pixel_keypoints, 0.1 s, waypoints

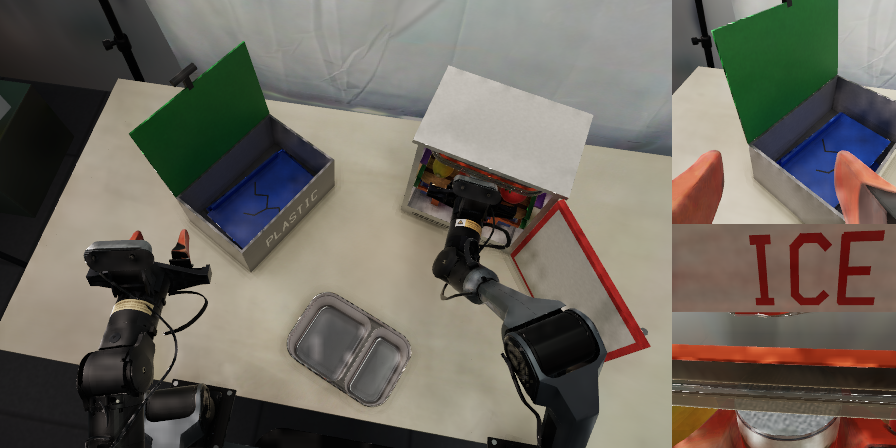R 273 -97 933, 31 -79 53, 95 29 -12, 43. L -260 24 716, -3 -67 74, 100 -1 2, 59. Camera 970, 0 -43 -90

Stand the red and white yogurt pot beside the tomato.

R631497501627419500656431501 L304620500352523500301524500
